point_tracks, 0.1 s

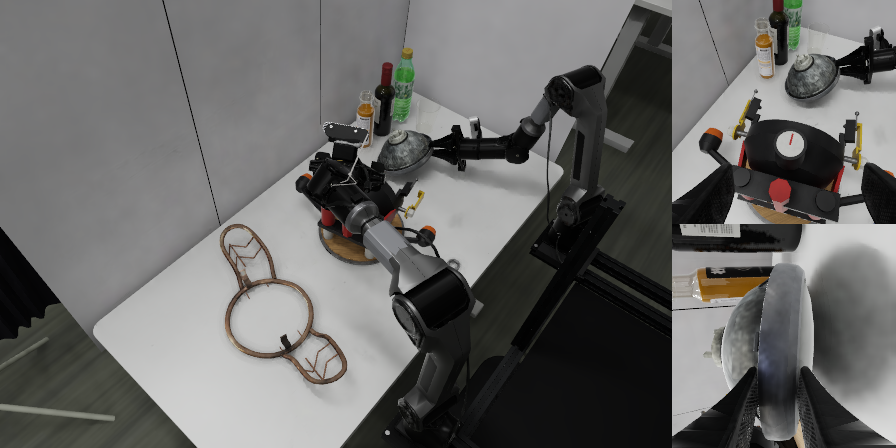R 272 -211 1397, -87 -9 48, 29 69 67, 25. L 37 -114 1016, 22 -21 95, 96 20 -18, 79. Camera 1054, 0 -62 -79
0: (477.7, 149.1, 1.339)
1: (432.8, 141.6, 1.382)
2: (435.3, 154.3, 1.412)
10: (341.7, 174.4, 0.902)
11: (378.3, 172.2, 1.007)
12: (330.7, 163.2, 1.025)

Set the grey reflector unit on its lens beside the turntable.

0: (477.1, 151.2, 1.345)
1: (433.1, 147.1, 1.395)
2: (434.2, 152.7, 1.409)
10: (341.8, 174.3, 0.902)
11: (378.6, 172.2, 1.007)
12: (330.5, 163.1, 1.025)
